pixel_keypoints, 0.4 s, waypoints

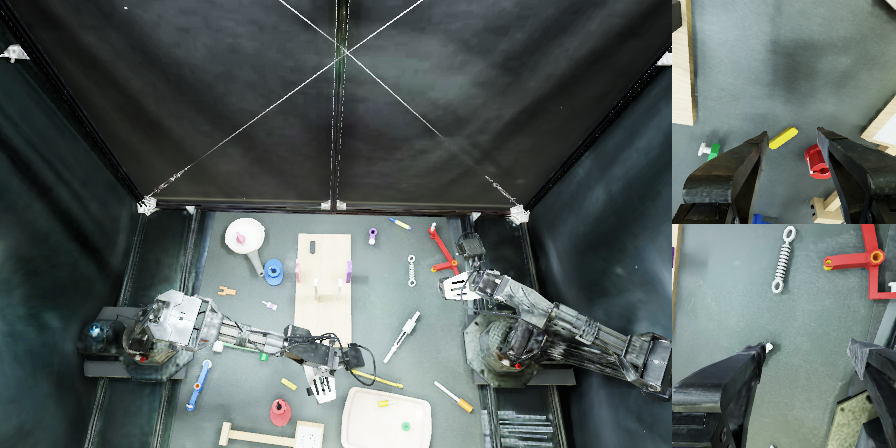R 301 158 1136, -25 6 97, 96 -12 26, 61. L -70 400 1129, -17 51 84, 30 84 -45, 38. Camera 1249, 2 -43 -90

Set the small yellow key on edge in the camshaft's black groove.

R641596500601594500628587500 L450720487447744496455716492
